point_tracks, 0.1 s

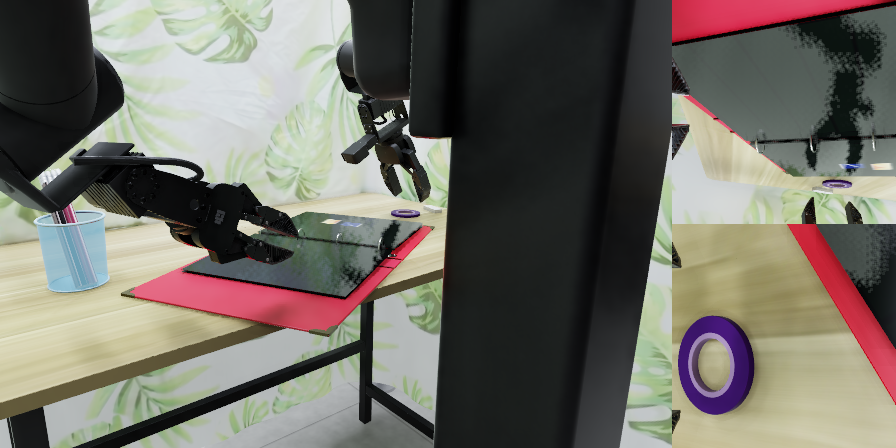R 176 -63 1178, 36 81 47, -57 -20 80, 85. L -70 23 655, 56 25 79, 25 -96 12, 21. Camera 269, 0 -97 -24
0: (394.3, 153.5, 1.122)
1: (425.2, 201.1, 1.136)
2: (395.0, 194.0, 1.220)
10: (215.4, 217.8, 0.560)
11: (287.6, 226.7, 0.657)
12: (279.5, 256.1, 0.652)

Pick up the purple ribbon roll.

0: (391.7, 159.2, 1.142)
1: (423.2, 205.6, 1.153)
2: (395.0, 198.2, 1.240)
10: (215.4, 217.8, 0.560)
11: (287.6, 227.1, 0.657)
12: (279.6, 255.9, 0.652)
